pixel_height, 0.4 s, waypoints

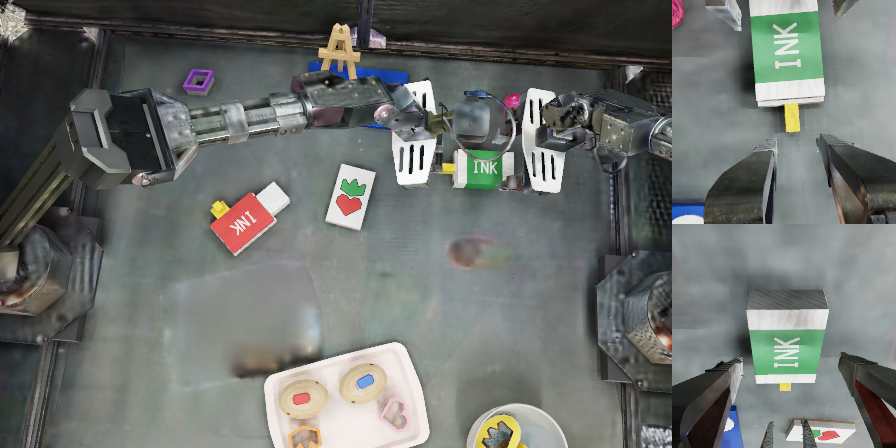R 265 960 349, -26 97 2, -5 0 -100, 64. L 167 958 356, 51 86 -4, -7 0 -100, 26. Camera 1015, 1 97 25, 100 -1 0

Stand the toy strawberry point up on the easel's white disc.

R522115095500490499501 L436158055500500500501
